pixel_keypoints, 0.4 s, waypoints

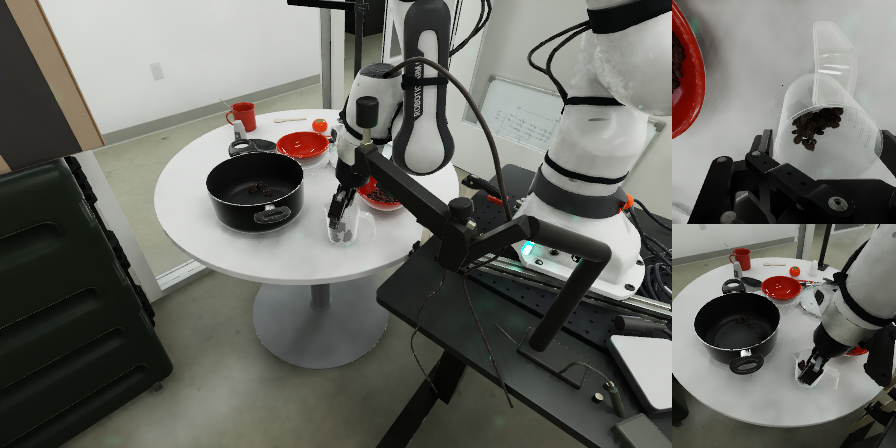R 11 -20 834, -19 69 70, -37 61 -70, 88. Camera 597, 0 -76 -65

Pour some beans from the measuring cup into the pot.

R526413468522457472505497469
